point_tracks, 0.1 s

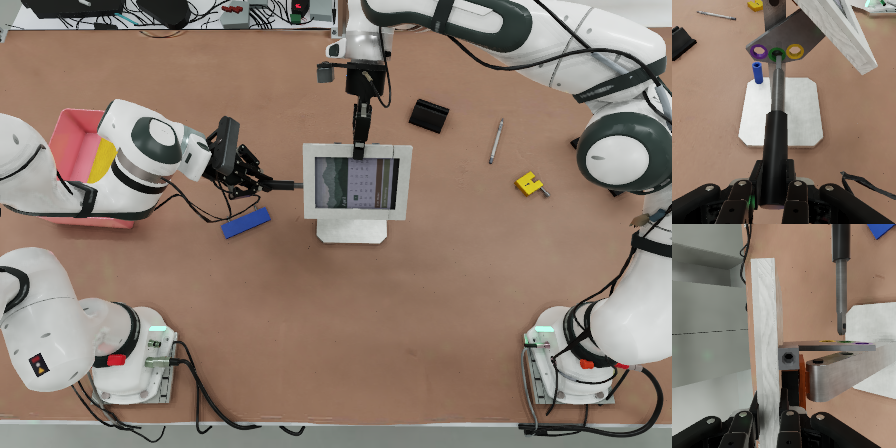R 46 -147 829, -8 92 38, 2 -38 92, 18. L -165 -95 948, 71 28 64, -3 93 -37, 23. Camera 1036, 0 -36 -93
0: (364.4, 91.8, 0.782)
1: (358.5, 154.7, 0.811)
2: (358.0, 150.6, 0.846)
10: (220.6, 164.8, 0.871)
11: (265.4, 192.0, 0.940)
12: (267.1, 175.9, 0.956)

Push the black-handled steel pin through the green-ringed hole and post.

0: (365.6, 99.1, 0.767)
1: (358.0, 159.6, 0.821)
2: (357.6, 155.9, 0.838)
10: (224.2, 163.3, 0.877)
11: (268.8, 186.5, 0.950)
12: (269.6, 179.0, 0.958)
